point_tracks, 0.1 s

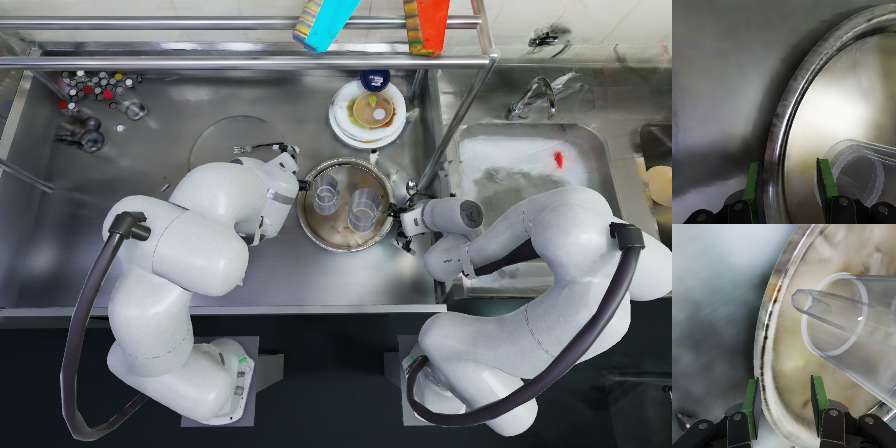R 177 -24 1179, -43 0 90, -82 -42 -39, 43. L -106 -121 1208, 42 2 91, 90 9 -42, 44. Camera 1140, -1 -32 -95
0: (414.1, 215.7, 1.071)
1: (398.2, 220.6, 1.192)
2: (383.3, 212.3, 1.167)
10: (283.9, 183.2, 1.099)
11: (312.3, 188.0, 1.195)
12: (295.6, 187.0, 1.221)

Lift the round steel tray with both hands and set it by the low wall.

0: (428.1, 215.9, 1.023)
1: (411.6, 222.3, 1.144)
2: (395.8, 213.4, 1.122)
10: (272.0, 182.3, 1.050)
11: (302.2, 188.6, 1.146)
12: (284.8, 187.5, 1.173)
